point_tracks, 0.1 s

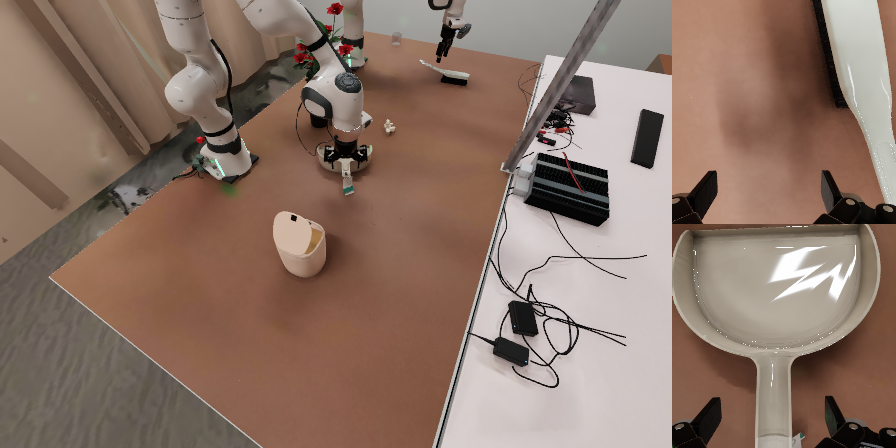R 35 -210 1035, 2 42 91, 100 -1 -2, 89. L 587 -915 1564, 2 60 80, -60 65 -47, 89. Camera 770, -3 -61 -79
0: (345.8, 145.0, 0.926)
1: (330.8, 167.3, 1.036)
2: (360.3, 167.0, 1.033)
10: (447.6, 35.3, 1.468)
11: (437.1, 63.5, 1.538)
12: (445.4, 56.3, 1.590)

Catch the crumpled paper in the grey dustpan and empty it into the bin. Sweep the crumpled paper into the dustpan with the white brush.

0: (345.7, 144.7, 0.930)
1: (330.7, 167.0, 1.040)
2: (360.2, 166.6, 1.037)
10: (448.1, 32.8, 1.459)
11: (437.5, 61.3, 1.528)
12: (445.8, 54.1, 1.580)
